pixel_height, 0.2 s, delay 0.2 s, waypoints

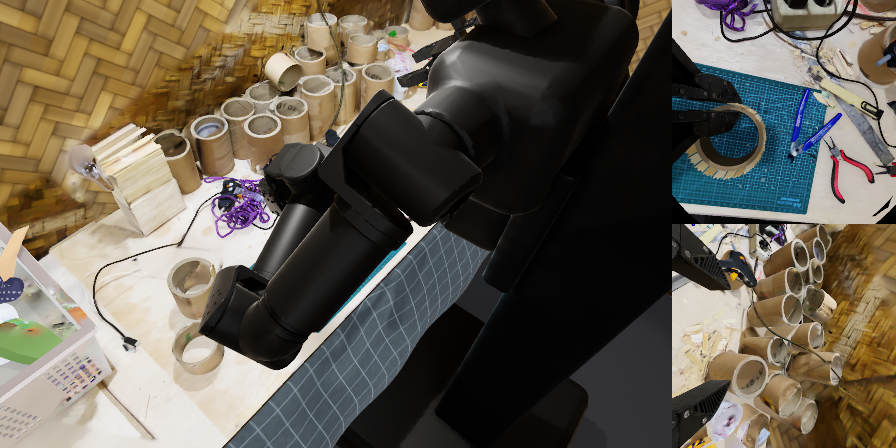R 168 660 1007, -73 60 33, 42 0 91, 108. L -55 820 616, 14 97 21, 84 -1 -54, 12. Camera 865, 0 79 62, 100 0 0

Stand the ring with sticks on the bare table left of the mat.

L309229059500500501488
